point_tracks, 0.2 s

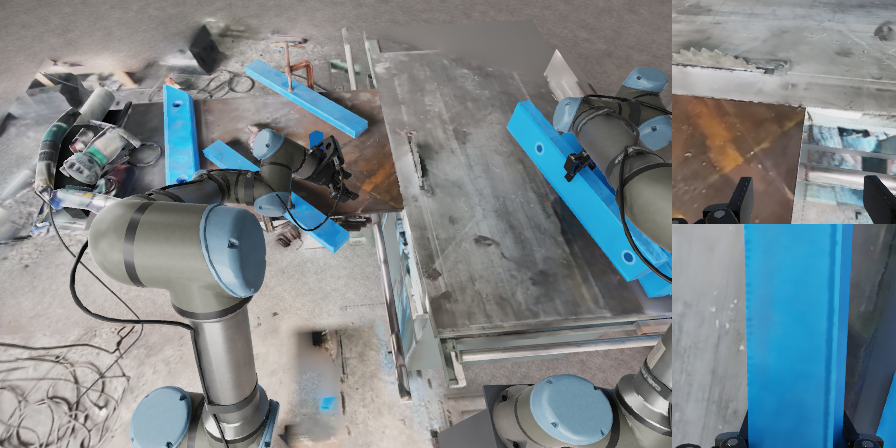R 690 -139 1102, 1 57 82, 96 -23 15, 50. L 46 -106 1098, 69 25 68, 24 81 -54, 75. Camera 995, -1 -56 -83
0: (600.3, 144.4, 1.003)
1: (566.3, 177.9, 1.097)
2: (587.7, 172.6, 1.107)
10: (322.0, 172.3, 1.017)
11: (356.4, 199.6, 1.073)
12: (347.8, 174.5, 1.124)

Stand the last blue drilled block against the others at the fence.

0: (606.7, 143.9, 0.999)
1: (578.0, 175.6, 1.097)
2: (587.3, 173.7, 1.101)
10: (322.0, 172.3, 1.017)
11: (356.4, 199.6, 1.073)
12: (347.8, 174.4, 1.124)
